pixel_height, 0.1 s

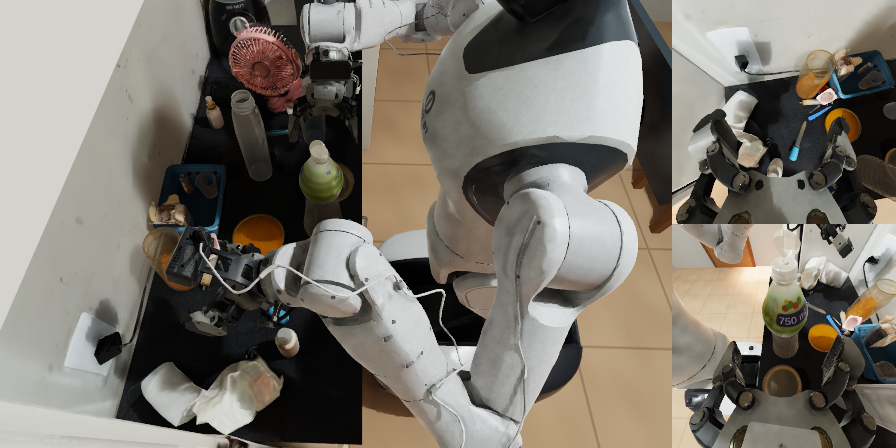R -24 598 514, -4 34 -94, -100 0 4, 116. L -198 596 229, -82 56 13, 18 3 98, 120. Camera 1216, 0 87 49, 100 0 0

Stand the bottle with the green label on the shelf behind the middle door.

R323165606500499500501
